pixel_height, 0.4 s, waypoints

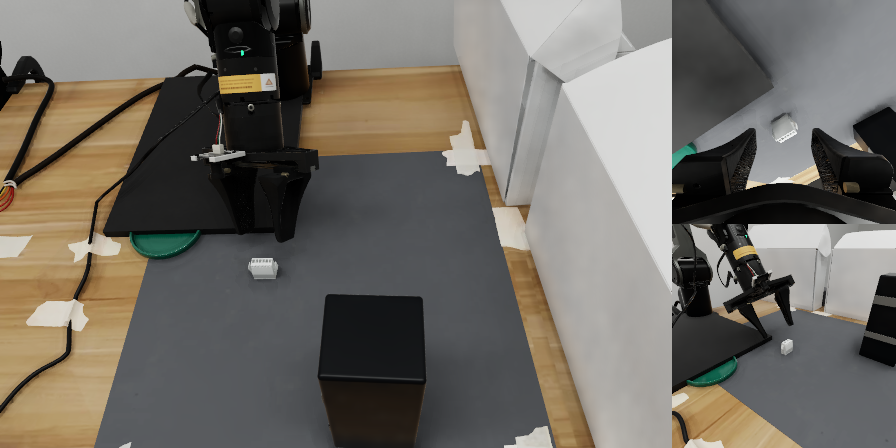R -104 398 332, 1 83 -56, 83 -32 -46, 51. Camera 447, -5 77 64, 100 7 0

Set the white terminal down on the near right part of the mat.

R257241050535554469495
